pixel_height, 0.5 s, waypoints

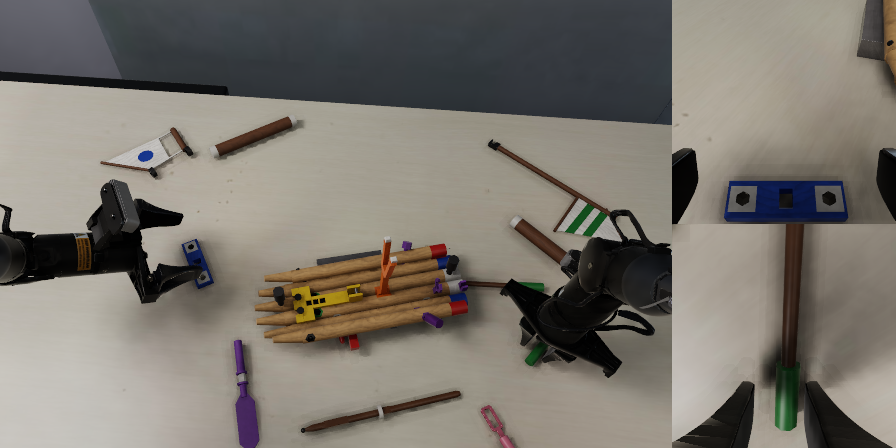R 286 709 266, -3 100 -2, 70 1 -72, 27. L -229 666 402, 78 50 37, 43 0 -90, 96. Camera 734, 0 83 55, 100 0 0

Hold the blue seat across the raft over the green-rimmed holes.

R552292076497558507508 L181246068500500500501
